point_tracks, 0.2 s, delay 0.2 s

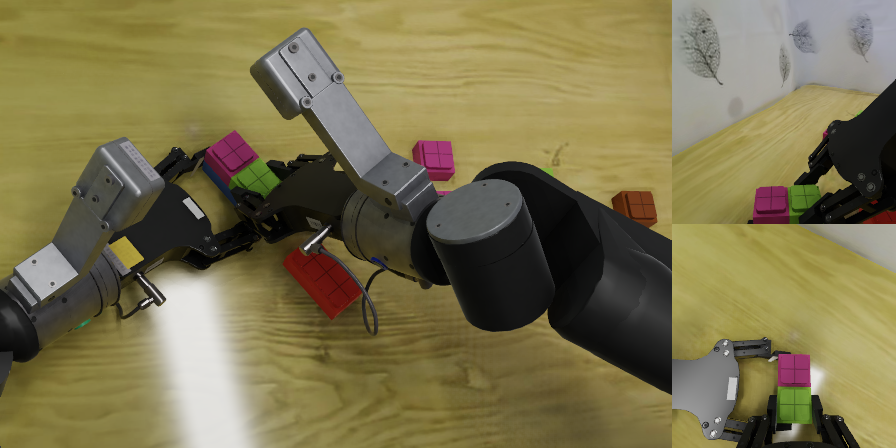R -60 -32 741, -60 -18 78, 71 -58 41, 31. L -93 -29 760, 62 -45 64, 66 74 -13, 63. Camera 713, 23 -36 -90
0: (351.8, 209.4, 0.647)
1: (240.0, 202.4, 0.731)
2: (285.6, 168.1, 0.751)
10: (116.8, 256.2, 0.683)
11: (259.0, 225.6, 0.755)
12: (195.2, 153.8, 0.766)

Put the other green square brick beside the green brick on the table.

0: (354.6, 205.5, 0.641)
1: (255.7, 188.2, 0.731)
2: (273.8, 174.6, 0.739)
10: (116.4, 256.5, 0.684)
11: (256.7, 223.7, 0.755)
12: (196.6, 156.1, 0.766)
